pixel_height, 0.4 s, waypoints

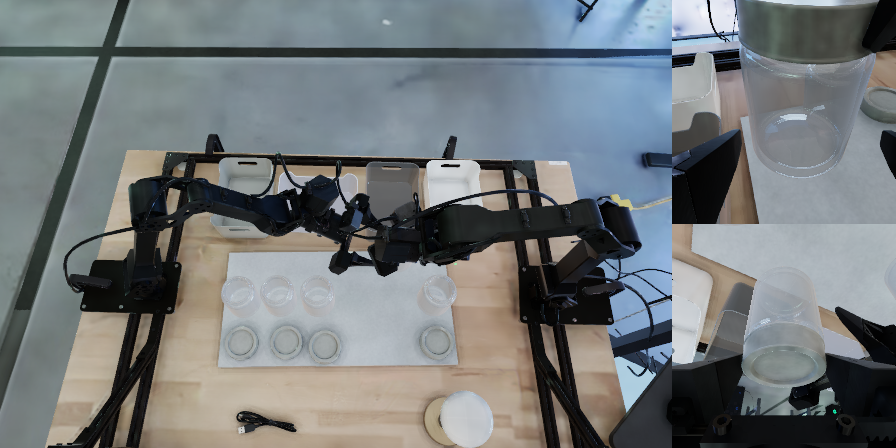R 135 831 359, -21 87 45, -89 2 -45, 72. L 94 888 371, 90 34 -27, -29 1 -96, 79. Camera 1019, 0 90 43, 100 0 0

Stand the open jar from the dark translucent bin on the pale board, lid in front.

R402241188500500500486 L396251126500500499501
